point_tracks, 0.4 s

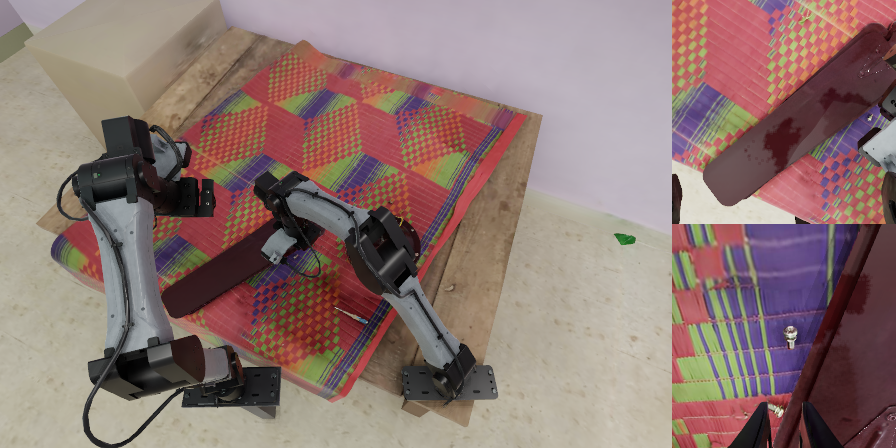R -91 51 996, 3 48 88, -78 -54 32, 17. L -288 -42 739, 1 5 100, 100 -1 -1, 98. Camera 923, -2 -53 -85
0: (295.1, 221.4, 0.891)
1: (306.1, 247.9, 0.990)
2: (295.3, 239.9, 1.002)
10: (155.9, 194.1, 0.619)
11: (216.5, 201.9, 0.738)
12: (155.0, 202.6, 0.739)

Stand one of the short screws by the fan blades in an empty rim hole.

0: (285.0, 231.5, 0.891)
1: (300.6, 253.6, 0.994)
2: (289.6, 246.2, 1.005)
